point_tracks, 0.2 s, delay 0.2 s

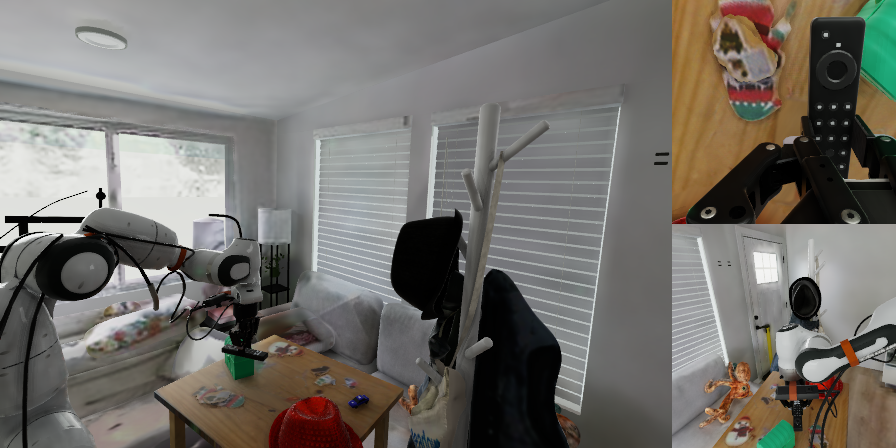R -286 395 1031, -5 99 10, 30 -8 95, 32. Camera 647, 3 -99 -12
0: (245.5, 313.0, 1.018)
1: (239.9, 353.8, 1.006)
2: (249.4, 346.3, 1.055)

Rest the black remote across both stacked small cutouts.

0: (228.5, 326.5, 0.982)
1: (226.4, 366.2, 0.986)
2: (230.4, 362.8, 1.005)
